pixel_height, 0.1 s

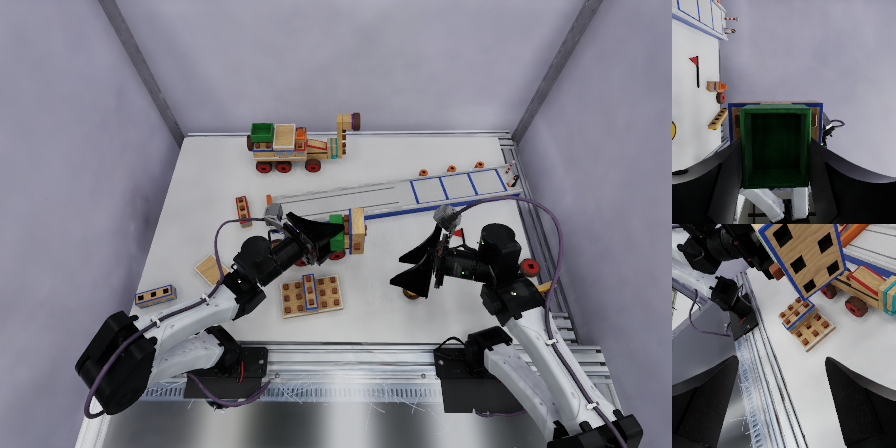R 124 729 324, -94 18 29, 34 50 79, 83. L -12 711 401, 75 0 66, -2 -100 2, 52. Camera 960, -2 86 51, 100 2 0

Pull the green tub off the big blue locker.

R398251263539473490501 L338234248500501501459
